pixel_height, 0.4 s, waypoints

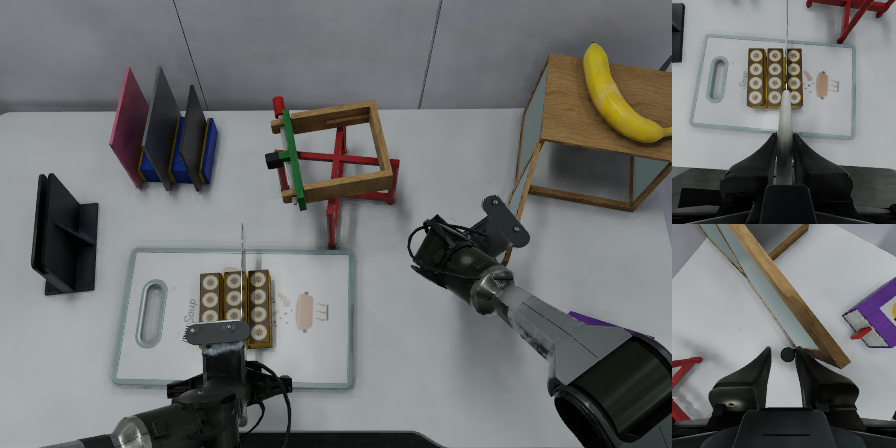R 198 900 341, 39 87 29, 57 2 -82, 29. L -145 893 179, -3 91 40, 100 1 6, 18. Camera 999, -1 91 41, 100 2 0

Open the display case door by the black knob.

R483263103499500498501 L240373106500500500482
